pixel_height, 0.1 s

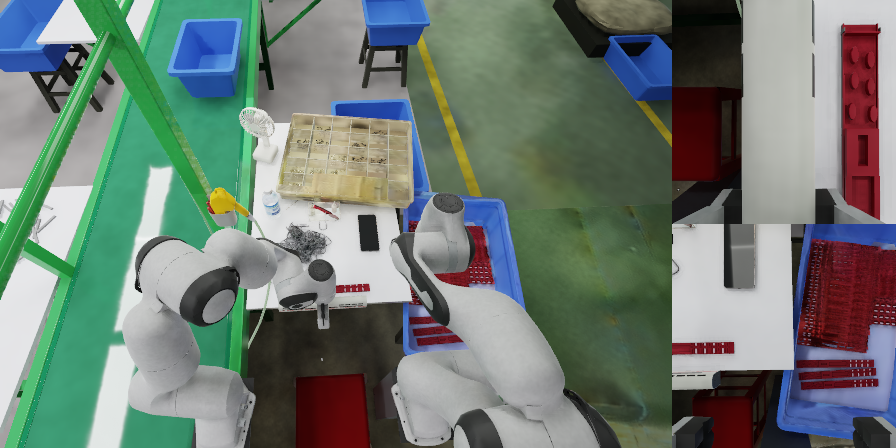R 258 920 431, 0 100 -2, 100 0 4, 78. L -37 1162 371, 0 100 -1, -6 1 100, 31. Camera 1217, 1 86 51, 100 -1 0

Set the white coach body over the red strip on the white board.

R421257297500500500501 L324301054498500500490
